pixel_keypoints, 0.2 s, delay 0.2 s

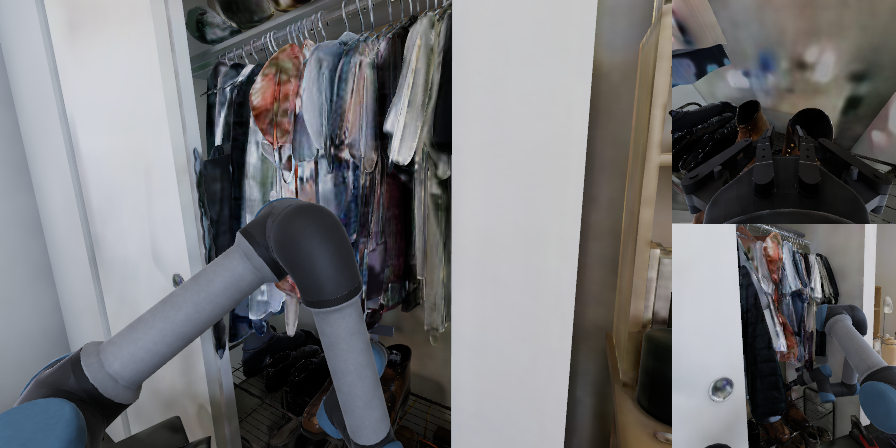R 120 368 931, 21 29 93, 97 7 -24, 32. Camera 496, -6 -98 -18

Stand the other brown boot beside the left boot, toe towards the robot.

R504683485515690473529696462
